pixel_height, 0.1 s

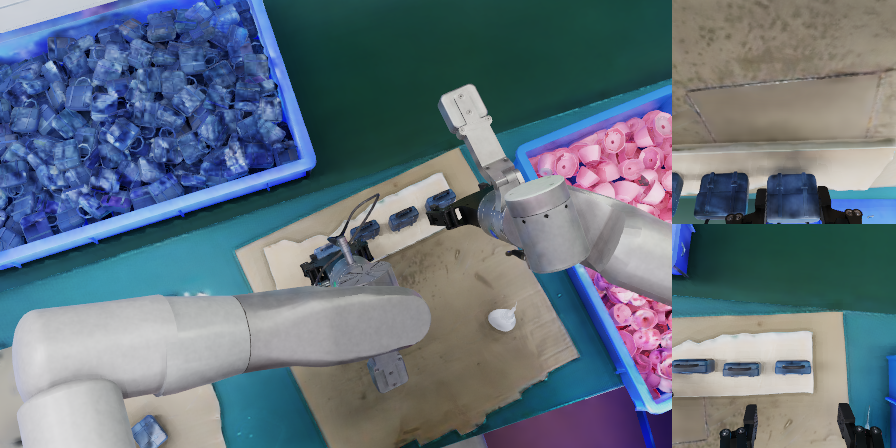R 163 961 302, -17 91 39, 91 -1 41, 63. L -6 1046 251, -19 89 42, -91 0 -42, 40. Camera 1098, 0 96 27, 100 0 0

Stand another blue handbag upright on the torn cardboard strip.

R462201137500500500501 L331256048500501500490
